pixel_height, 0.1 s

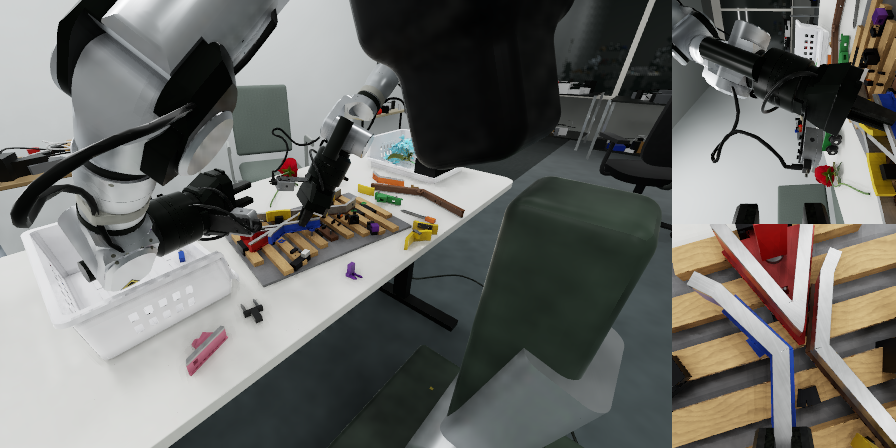R -88 389 729, -47 86 -17, -34 0 94, 9. L -183 241 571, 58 0 81, 0 100 0, 25. Camera 447, 0 48 88, 100 0 0

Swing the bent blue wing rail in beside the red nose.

R303223056500501499491 L244193206500500500501
